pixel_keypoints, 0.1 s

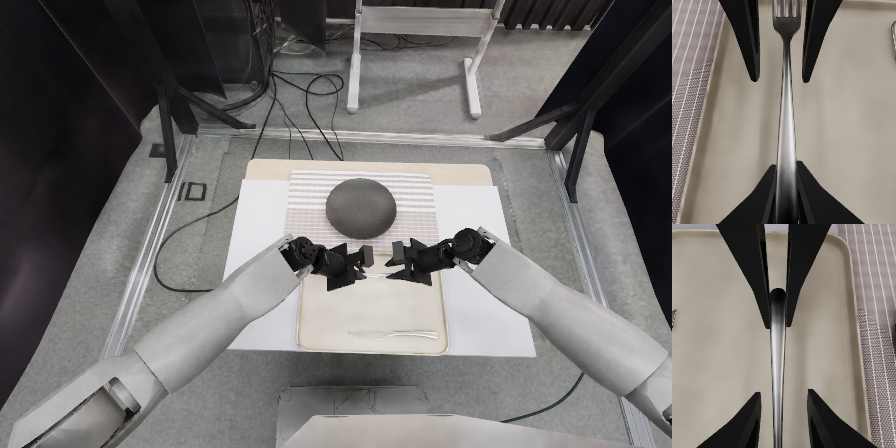R 135 116 822, -71 32 62, -1 -89 45, 29. L 63 127 832, 70 31 65, 3 89 -46, 13. Base. Head 0 64. Camera 875, 0 -46 -89

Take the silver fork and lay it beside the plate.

R604545481561580481558547485 L490559499525582501524570494 B500500500
